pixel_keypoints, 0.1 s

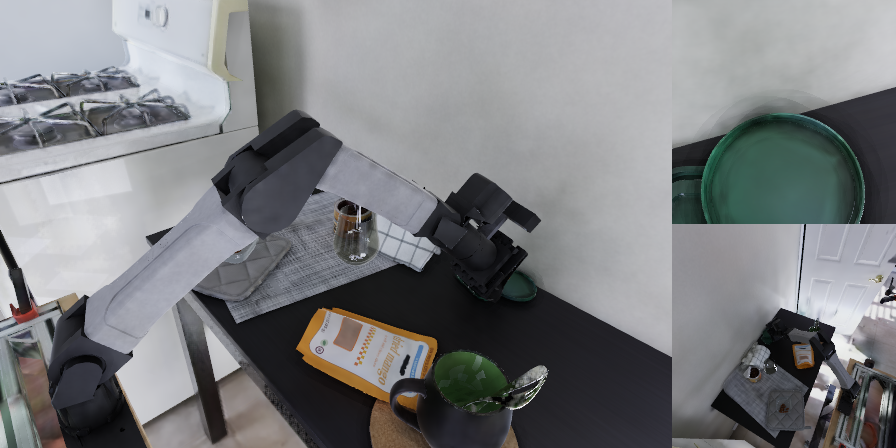R 270 120 740, 68 40 62, 41 50 -77, 38. Camera 510, 2 -84 -54

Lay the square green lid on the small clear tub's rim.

R615568497637590495658617500
